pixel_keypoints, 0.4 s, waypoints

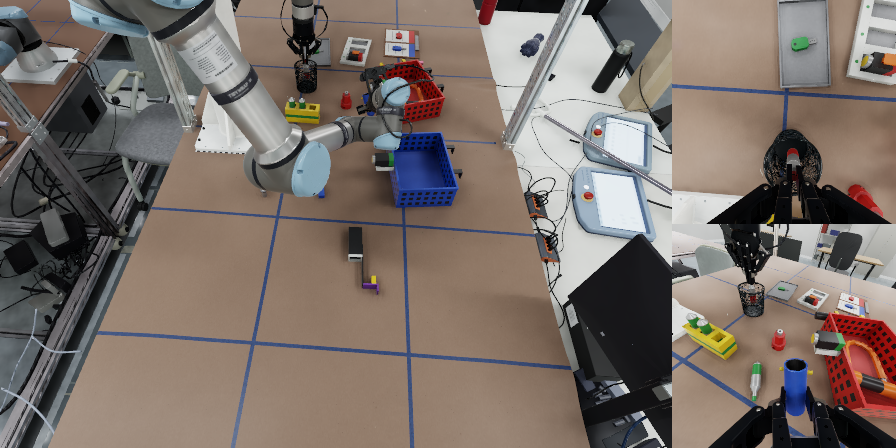R 120 -408 1392, -15 -14 98, 92 -37 9, 29. L -118 -631 1534, -1 57 82, 100 2 0, 9. Camera 1014, 1 -58 -82

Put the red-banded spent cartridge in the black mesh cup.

R543318500532328501537325499 L468223518472267517468267517
